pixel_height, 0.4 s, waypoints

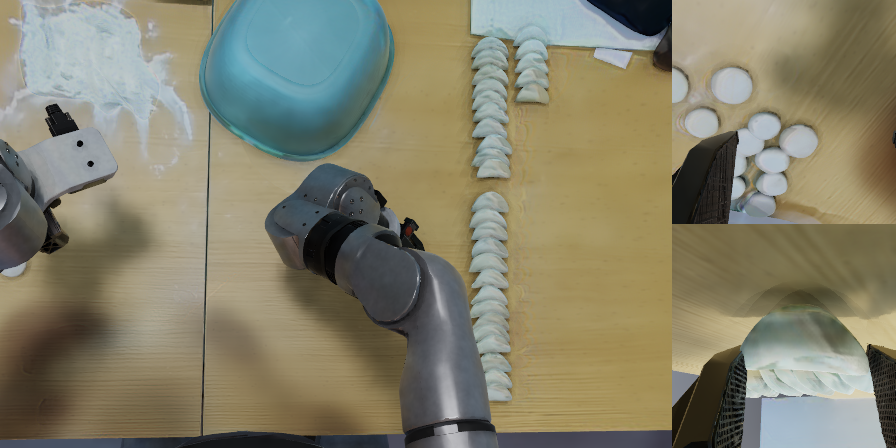R 170 842 85, 56 74 -38, 55 1 84, 41. L -202 755 137, 2 100 0, 51 -1 -86, 56. Camera 865, 10 98 17, 99 -10 0

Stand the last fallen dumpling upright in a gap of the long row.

R428268073511512514499 L048215111500500500501
